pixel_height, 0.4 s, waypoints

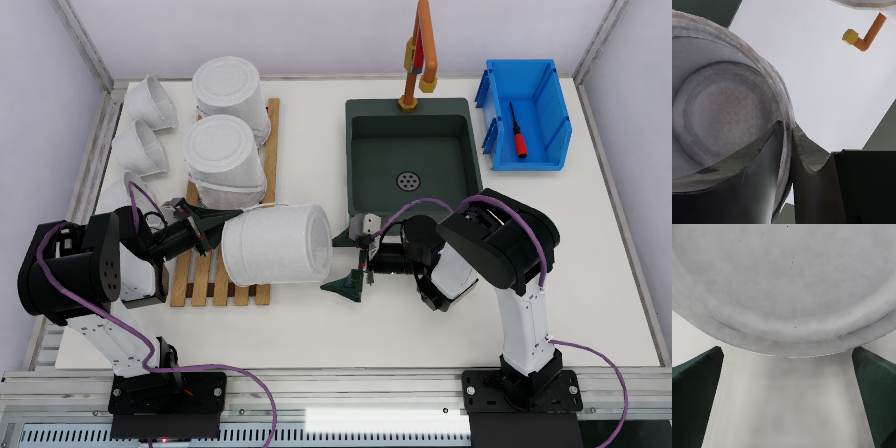R -26 891 401, -99 11 10, 10 1 100, 86. L -193 803 463, 81 10 58, -24 -84 48, 4. Camera 943, -1 88 48, 100 1 0

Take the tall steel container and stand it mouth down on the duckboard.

R322263059500500500501 L232218132497498499496
